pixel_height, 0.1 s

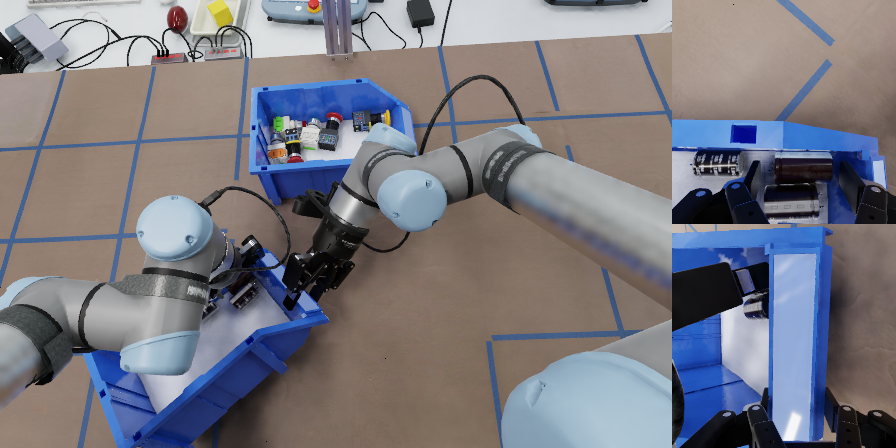R -105 719 183, -51 58 -63, 59 77 23, 52. L -225 733 229, -5 99 11, 76 -3 65, 70. Camera 814, -6 91 41, 100 6 0

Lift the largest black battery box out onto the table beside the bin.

R300302094500500500459 L236286064499499500499
